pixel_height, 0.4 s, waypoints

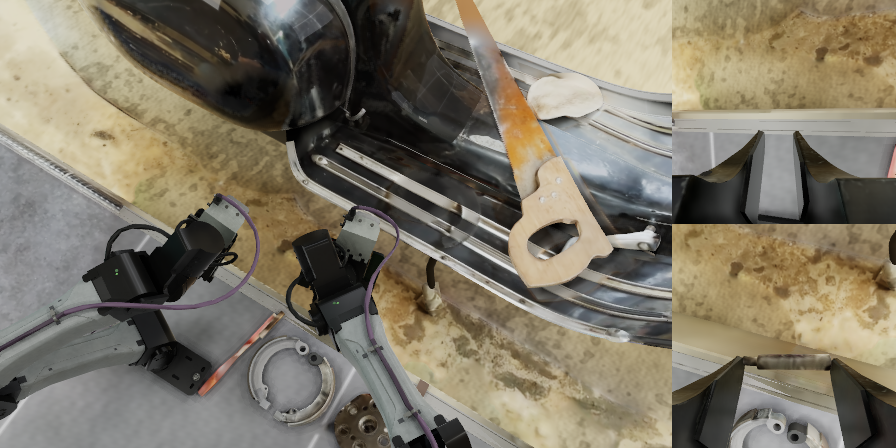R 2 993 324, 11 76 64, 94 13 -32, 71. L -217 951 370, 25 63 73, 81 28 -52, 24. Camera 1336, 0 92 39, 100 0 0

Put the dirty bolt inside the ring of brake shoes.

R297362299490499507459 L212242386500500500501
